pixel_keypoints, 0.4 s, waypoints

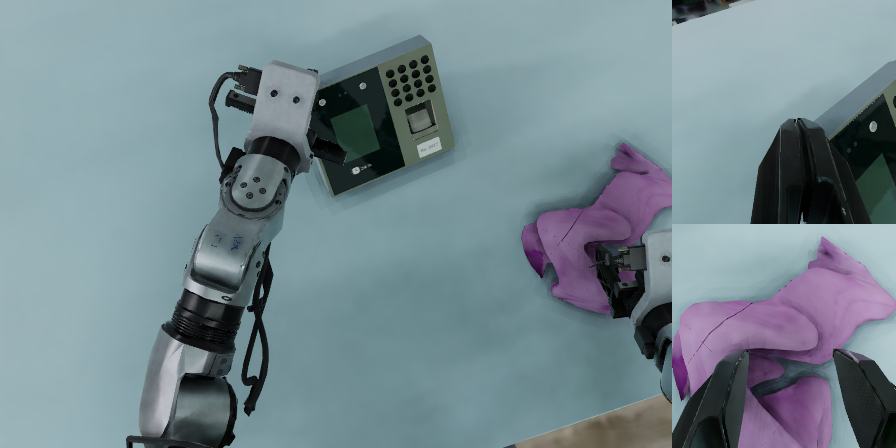R 304 28 799, -6 -60 80, 100 -9 1, 46. L -26 -146 769, 29 -77 57, 95 32 -5, 0. Camera 847, 0 -18 -98

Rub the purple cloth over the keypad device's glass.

R866675491762584490833539496 L436421512484303516466294516
